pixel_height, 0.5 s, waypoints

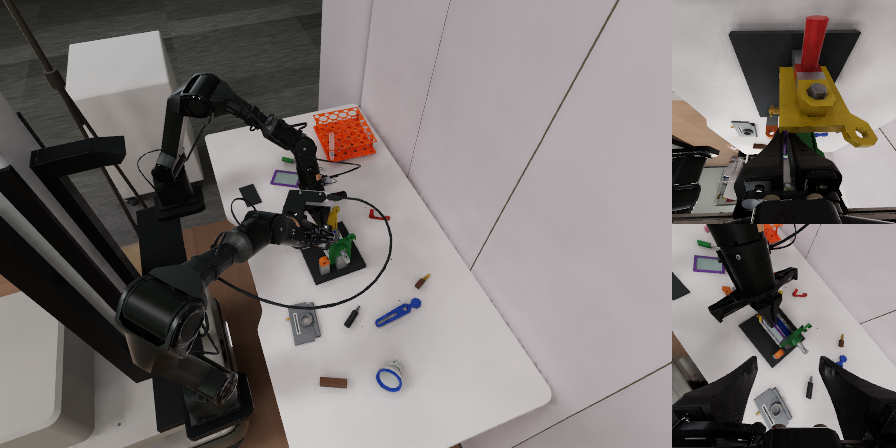R -50 759 571, 35 80 49, 93 -23 -30, 79. L -36 853 669, 20 86 -47, 93 -1 38, 4. Camera 959, 0 78 63, 100 0 0

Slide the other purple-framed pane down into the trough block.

R314236200500500500501 L321223120500500500515
